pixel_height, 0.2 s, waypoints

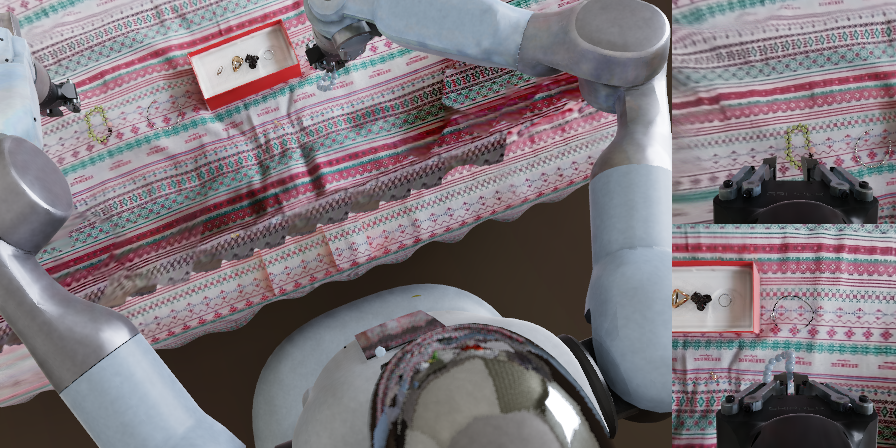R -5 1195 455, -3 100 6, 93 1 36, 8. L -449 1182 375, -3 99 10, 98 1 22, 27. Camera 1307, 0 99 15, 100 0 0

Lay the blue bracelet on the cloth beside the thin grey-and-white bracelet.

R349042115502500501492 L069111126500500500501
